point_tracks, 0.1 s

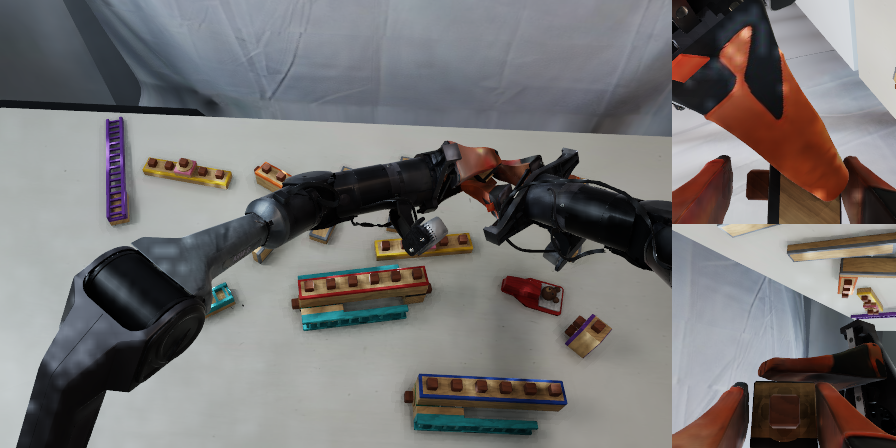R 197 -55 692, -59 -31 74, -71 63 -31, 31. L 185 -70 686, 96 -19 20, -14 29 95, 56. Camera 758, 0 -55 -83
0: (571.2, 208.0, 0.603)
1: (498.5, 170.1, 0.700)
2: (474.3, 193.5, 0.684)
10: (391.9, 186.6, 0.661)
11: (467.5, 180.7, 0.722)
12: (491.1, 158.1, 0.649)

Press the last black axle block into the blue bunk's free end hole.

0: (571.2, 208.0, 0.603)
1: (491.3, 177.1, 0.695)
2: (481.7, 186.3, 0.689)
10: (364.6, 189.9, 0.655)
11: (442.0, 183.4, 0.717)
12: (463.7, 160.2, 0.645)
